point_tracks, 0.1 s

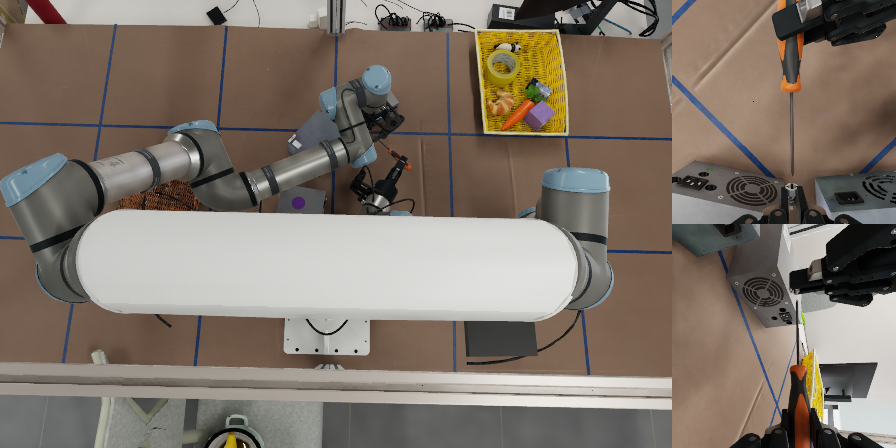R 208 -195 1616, 46 -74 49, 23 -44 -87, 24. L 101 -304 1636, -2 24 97, -73 66 -18, 11. Camera 1627, 1 -25 -97
0: (386.1, 188.8, 1.557)
1: (399.6, 165.8, 1.635)
2: (404.3, 158.3, 1.597)
10: (371.1, 111.9, 1.519)
11: (364.2, 131.9, 1.633)
12: (371.2, 125.7, 1.639)

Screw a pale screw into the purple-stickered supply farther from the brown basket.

0: (386.1, 188.9, 1.557)
1: (400.8, 163.8, 1.625)
2: (403.0, 160.4, 1.608)
10: (373.8, 114.4, 1.514)
11: (367.7, 132.8, 1.629)
12: (372.1, 128.8, 1.633)
